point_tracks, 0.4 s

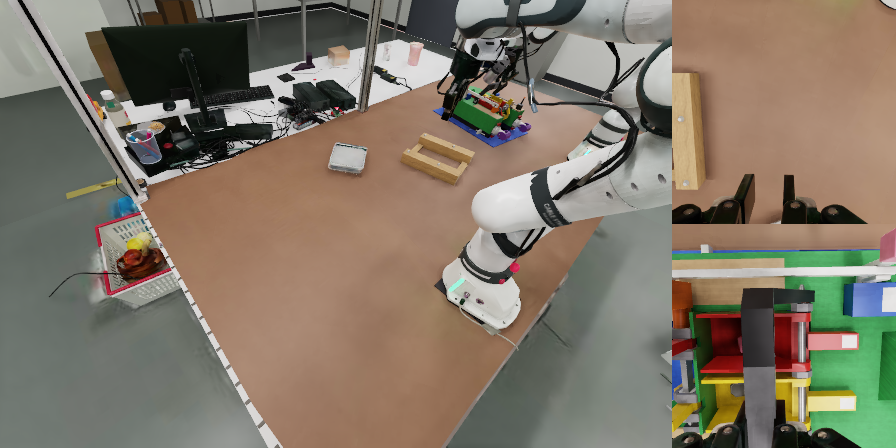R 816 -697 1455, -6 68 73, -55 -64 54, 19. L 337 -332 872, -7 67 74, -58 58 -58, 24. Camera 752, 7 -67 -74
0: (510.0, 59.5, 1.368)
1: (501.3, 87.0, 1.445)
2: (494.7, 84.1, 1.466)
10: (463.3, 72.0, 0.784)
11: (445.0, 116.8, 0.860)
12: (450.2, 111.6, 0.885)

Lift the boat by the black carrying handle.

0: (510.1, 58.6, 1.367)
1: (500.0, 85.4, 1.450)
2: (496.6, 83.9, 1.461)
10: (463.3, 72.0, 0.784)
11: (445.0, 116.8, 0.859)
12: (450.2, 111.6, 0.885)
